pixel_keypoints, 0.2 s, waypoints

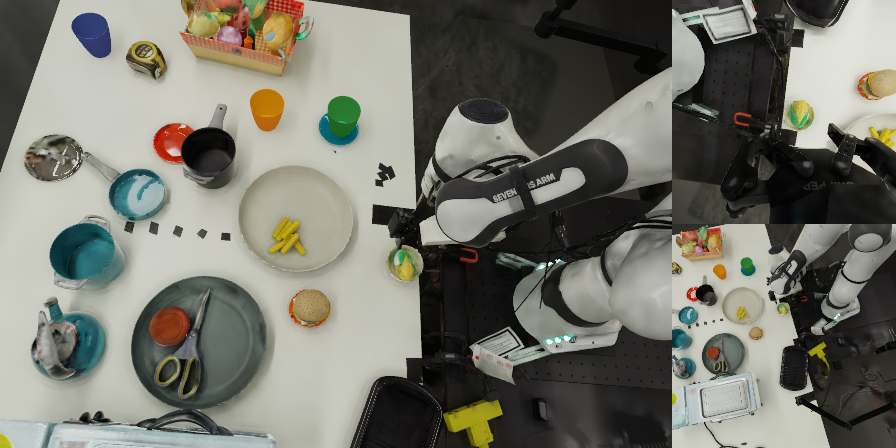R 168 42 923, -12 59 80, -99 3 -17, 87. Camera 963, 15 -37 -92

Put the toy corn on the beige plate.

R597474500605529500554532499
